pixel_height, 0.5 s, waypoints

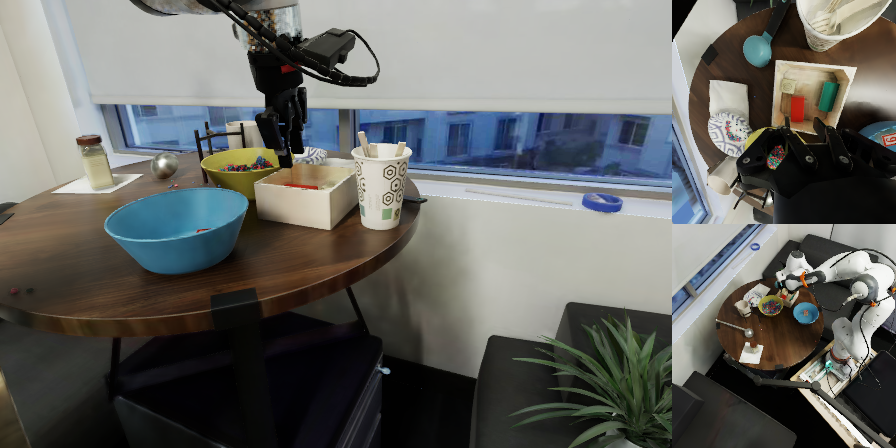R -78 158 623, 6 98 20, -29 21 -93, 48. Camera 253, -1 42 91, 100 3 0

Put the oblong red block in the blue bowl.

R301191026499497501499
